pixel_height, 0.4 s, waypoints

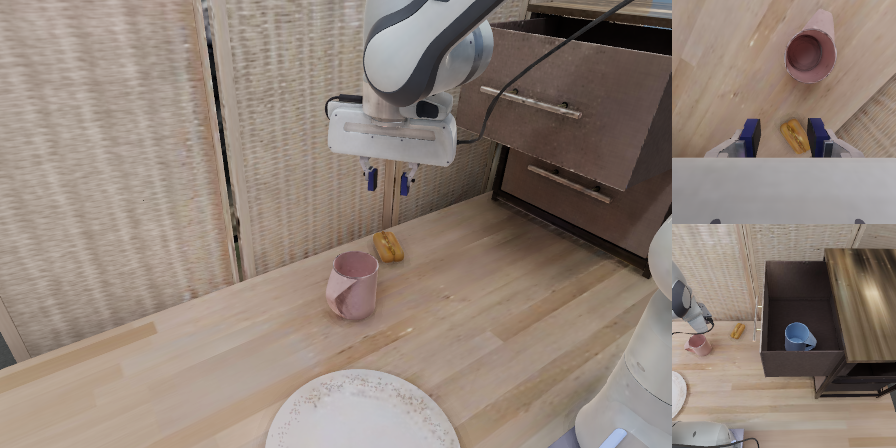R 88 329 662, 3 100 0, -93 3 36, 43. Camera 567, 0 52 85, 100 0 0

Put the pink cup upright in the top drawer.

R346216188499496502501
